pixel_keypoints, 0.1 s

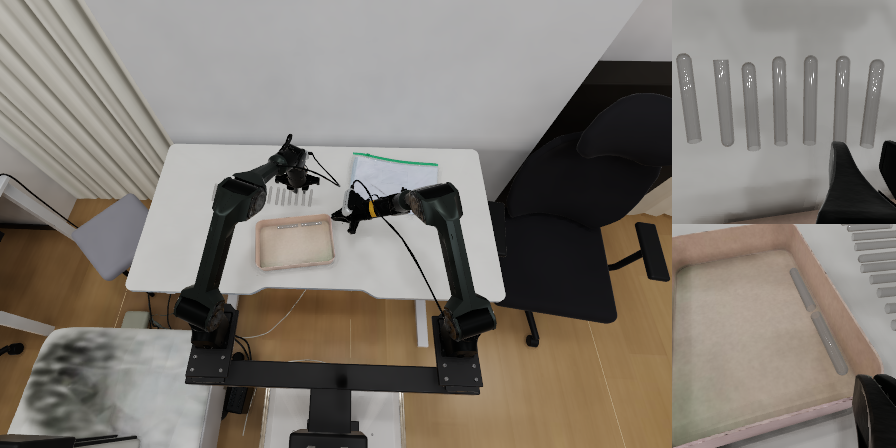R -1 -25 1175, -84 16 52, 14 -86 49, 4. L -125 -119 1223, 0 35 94, 100 4 -2, 20. Camera 1106, -1 -47 -88

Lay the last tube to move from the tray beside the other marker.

R532472485499483487500478483 L459422484467448485458448485
